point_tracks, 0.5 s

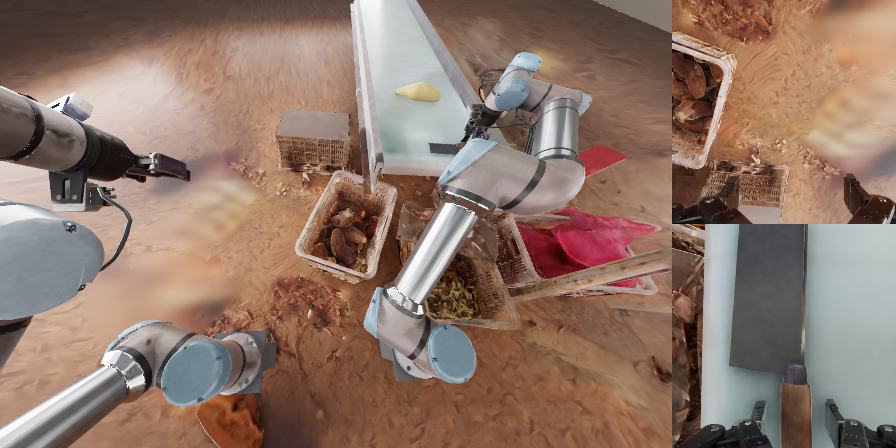R 576 -348 884, -4 50 87, 0 -87 50, 53. L -367 -103 434, -3 2 100, -100 1 -3, 87. Camera 812, 3 -49 -87
0: (484.9, 119.5, 0.780)
1: (469.1, 150.9, 0.866)
2: (463.7, 139.8, 0.902)
10: (104.3, 157.3, 0.314)
11: (141.2, 176.7, 0.432)
12: (192.0, 176.6, 0.435)

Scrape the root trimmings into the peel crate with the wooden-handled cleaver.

0: (485.4, 119.1, 0.777)
1: (468.0, 147.5, 0.873)
2: (465.6, 142.5, 0.889)
